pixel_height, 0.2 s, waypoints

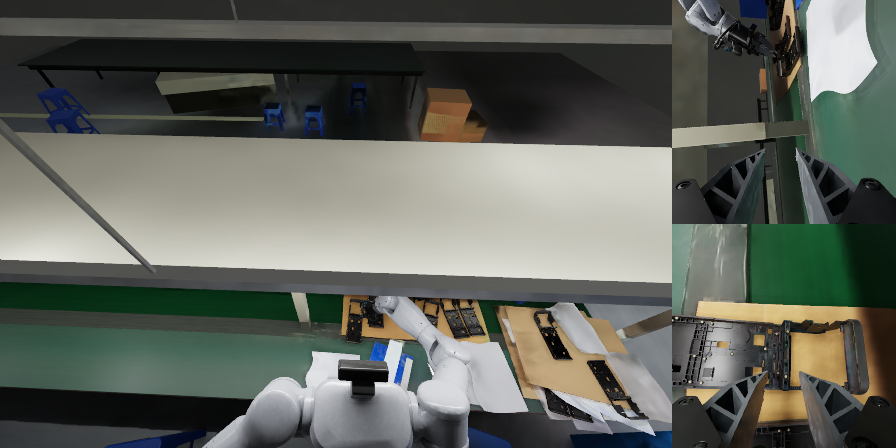R 133 1272 503, -45 88 14, 12 -10 99, 24. L -214 1203 165, 43 21 88, -10 98 -18, 24. Camera 1340, 0 76 65, 100 0 0

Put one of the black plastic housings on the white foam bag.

R360313049501504501501 L282389137500500500501
